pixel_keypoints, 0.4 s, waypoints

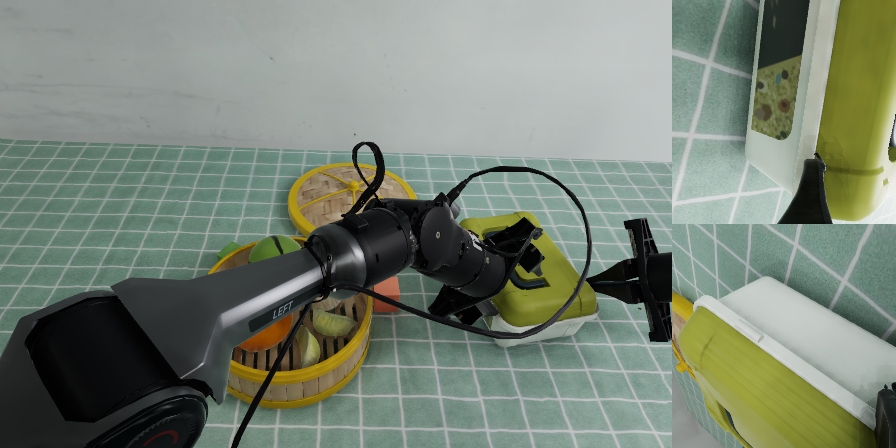R 330 78 631, -60 18 78, 16 98 -10, 0. L 204 74 572, 66 31 69, 64 -71 -29, 61. Camera 530, 2 -74 -67

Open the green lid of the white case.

R842579492735579493738602493 L630556506702561508654626504
